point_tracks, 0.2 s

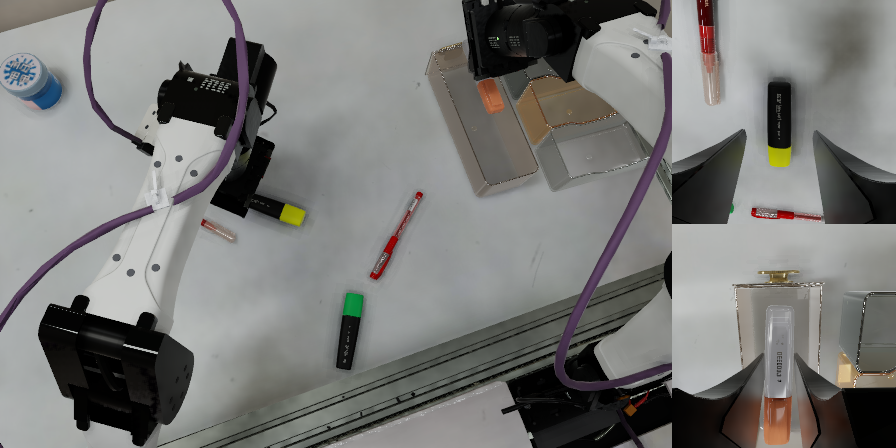R 201 -229 724, -17 -32 93, 95 -29 7, 23. L -128 -50 731, -25 17 95, 35 -90 25, 53. Camera 753, 0 -25 -97
0: (523.0, 61.8, 0.612)
1: (465.6, 63.7, 0.722)
2: (494.1, 55.6, 0.725)
10: (253.3, 164.9, 0.617)
11: (255.0, 165.8, 0.740)
12: (234.7, 212.0, 0.722)

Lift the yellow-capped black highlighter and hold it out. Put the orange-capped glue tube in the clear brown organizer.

0: (514.9, 73.4, 0.639)
1: (468.0, 71.6, 0.750)
2: (480.9, 67.9, 0.752)
10: (256.3, 170.5, 0.634)
11: (257.5, 170.5, 0.758)
12: (237.7, 215.9, 0.739)
